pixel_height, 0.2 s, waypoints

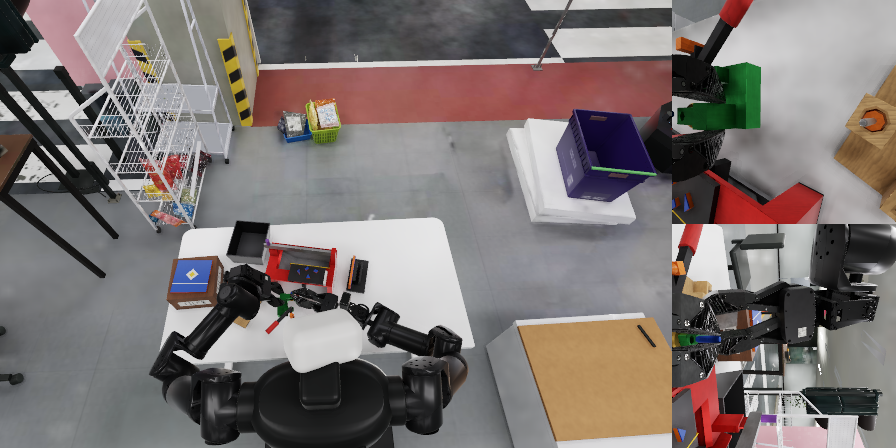R -156 1271 519, -95 -4 32, 32 0 95, 7. L -204 1314 520, 43 90 5, -10 0 100, 26. Camera 1424, 0 84 55, 100 0 0

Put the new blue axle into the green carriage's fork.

R293294154500500500493 L282298111500500500489
